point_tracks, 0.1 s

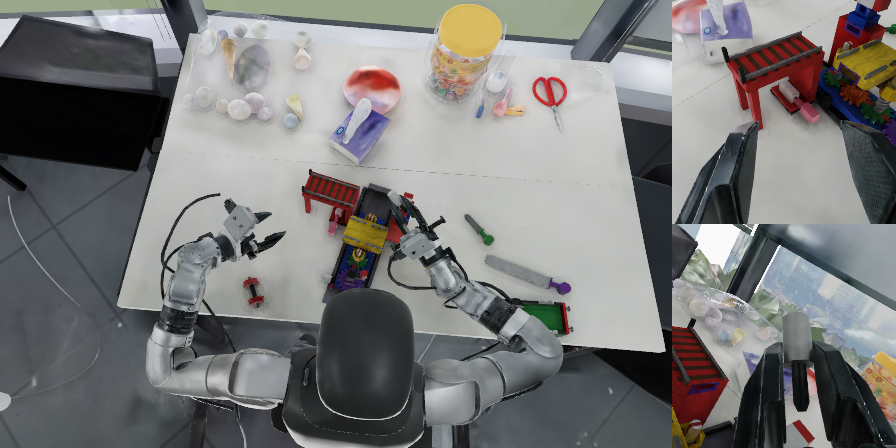R 121 -41 870, -50 -85 16, 78 -53 -34, 15. L -124 2 903, 73 -37 58, 61 73 -30, 45. Camera 993, 2 -39 -92
0: (432.2, 256.6, 0.850)
1: (391.2, 207.8, 0.876)
2: (406.5, 197.8, 0.864)
10: (221.3, 249.0, 0.833)
11: (283.3, 237.0, 0.893)
12: (264.7, 213.0, 0.912)

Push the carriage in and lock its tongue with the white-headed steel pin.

0: (428.9, 256.1, 0.853)
1: (390.5, 205.7, 0.874)
2: (399.0, 200.0, 0.867)
10: (221.3, 249.0, 0.834)
11: (283.4, 237.1, 0.893)
12: (264.6, 212.7, 0.913)
